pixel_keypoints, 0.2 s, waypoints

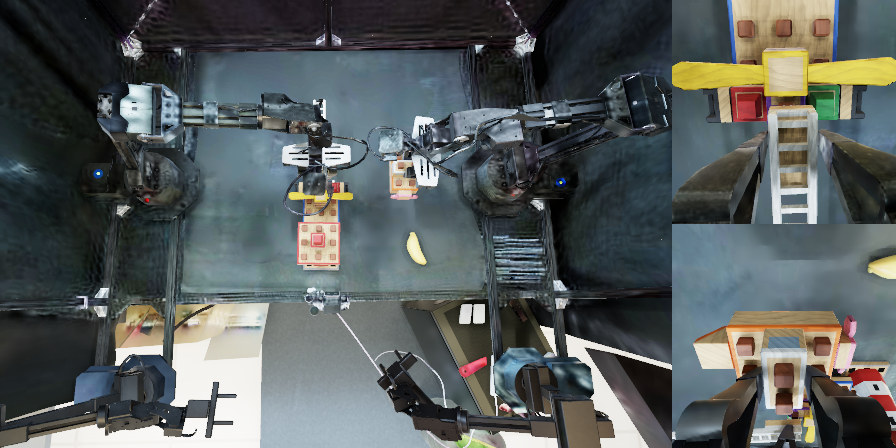R 164 -133 887, -28 17 95, -1 98 -19, 31. L -42 -117 934, 0 42 91, -100 1 -1, 31. Camera 1035, 1 -19 -98

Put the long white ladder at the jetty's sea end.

R595386492567403491568427493 L482382505476429501491429501
